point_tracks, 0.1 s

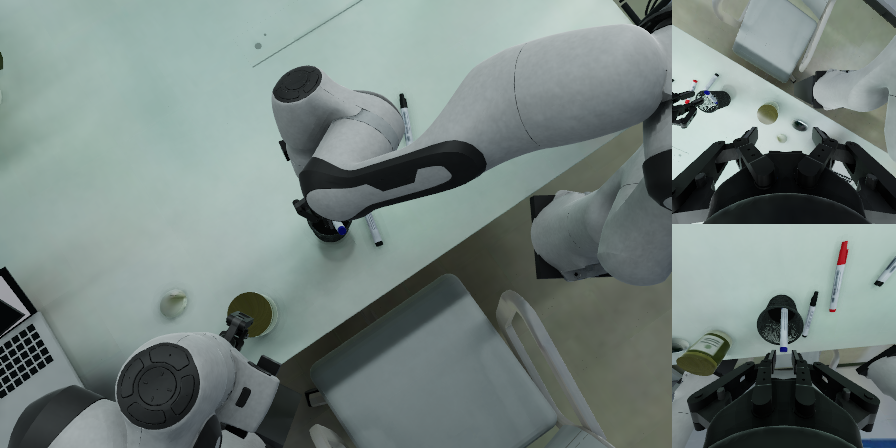R 3 -15 1016, 16 52 84, 91 -42 8, 26. L -156 197 802, -2 18 98, -44 88 -17, 85. Camera 1159, 1 -16 -99
0: (325.5, 176.5, 0.915)
1: (325.9, 221.1, 1.014)
2: (349.2, 210.4, 1.018)
10: (208.6, 369.0, 0.684)
11: (208.2, 397.8, 0.793)
12: (243.3, 329.3, 0.811)

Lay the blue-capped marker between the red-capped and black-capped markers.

0: (325.5, 190.4, 0.932)
1: (327.8, 229.3, 1.036)
2: (350.1, 217.4, 1.038)
10: (208.6, 368.9, 0.684)
11: (208.2, 397.8, 0.793)
12: (243.2, 329.3, 0.811)
